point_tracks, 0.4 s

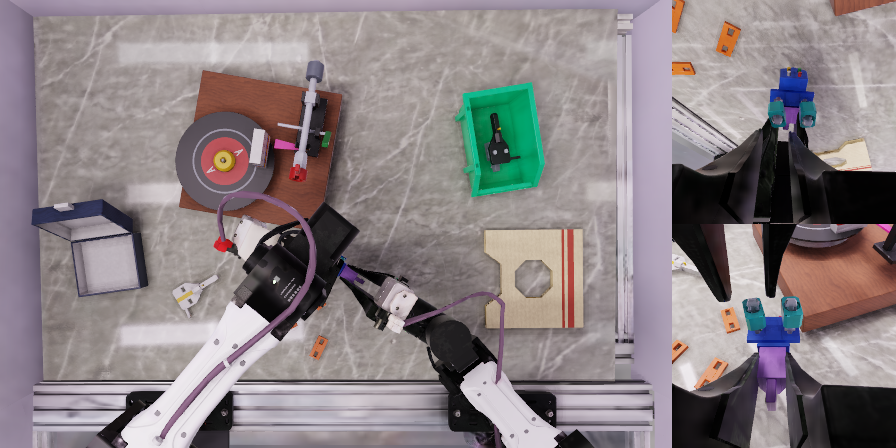R 24 87 759, -85 -50 13, 51 -86 1, 20. L -16 80 704, 3 2 100, 43 -90 0, 21. Camera 856, -1 0 -100
0: (411.9, 312.4, 0.743)
1: (344.2, 285.2, 0.758)
2: (356.1, 264.9, 0.759)
10: (321.6, 283.7, 0.584)
11: (331.7, 263.1, 0.704)
12: (320.5, 286.7, 0.704)

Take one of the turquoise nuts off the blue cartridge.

0: (411.9, 312.4, 0.743)
1: (347.2, 280.1, 0.758)
2: (353.2, 270.0, 0.759)
10: (322.1, 281.2, 0.598)
11: (331.2, 261.6, 0.718)
12: (320.6, 284.1, 0.718)
